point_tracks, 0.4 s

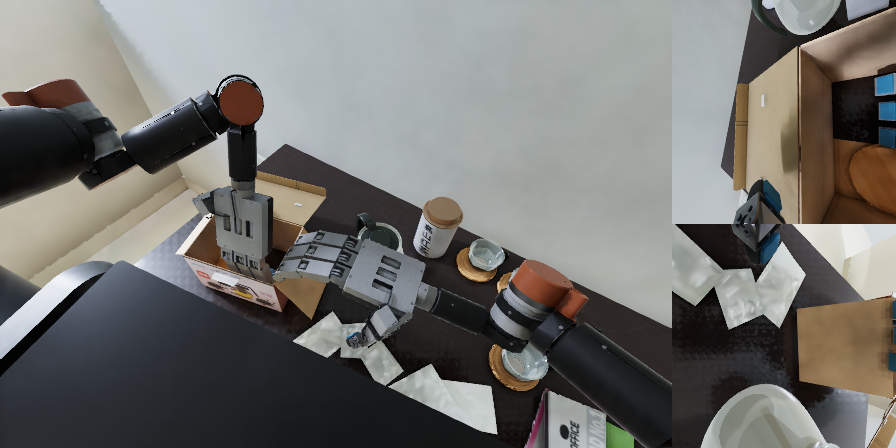R 4 169 616, -24 58 78, 54 75 -39, 142, tips -101 -34 149, -169 -206 122, -140 -227 118, -108 -241 119. L -175 -12 724, 32 -30 90, 36 92 18, 139, tips -105 38 147, -154 200 130, -124 218 129, -92 229 129. Base. Head 24 52. Camera 682, 0 -61 -79
0: (356.3, 285.0, 0.522)
1: (316.2, 277.7, 0.647)
2: (362.2, 349.6, 0.585)
3: (-0.101, -0.034, 0.149)
4: (-0.169, -0.206, 0.122)
5: (-0.140, -0.227, 0.118)
6: (-0.108, -0.241, 0.119)
10: (225.5, 236.2, 0.615)
11: (272.6, 250.4, 0.738)
12: (244.4, 185.7, 0.710)
13: (-0.105, 0.038, 0.147)
14: (-0.154, 0.200, 0.130)
15: (-0.124, 0.218, 0.129)
16: (-0.092, 0.229, 0.129)
base: (0.000, 0.000, 0.000)
head: (0.418, 0.906)

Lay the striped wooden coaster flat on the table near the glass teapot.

0: (356.4, 284.9, 0.522)
1: (316.1, 277.6, 0.647)
2: (362.2, 349.5, 0.585)
4: (-0.168, -0.206, 0.122)
5: (-0.141, -0.227, 0.118)
10: (224.7, 234.8, 0.612)
11: (272.5, 249.9, 0.734)
12: (243.4, 183.5, 0.706)
13: (-0.105, 0.038, 0.146)
15: (-0.124, 0.217, 0.129)
16: (-0.091, 0.229, 0.130)
head: (0.416, 0.907)
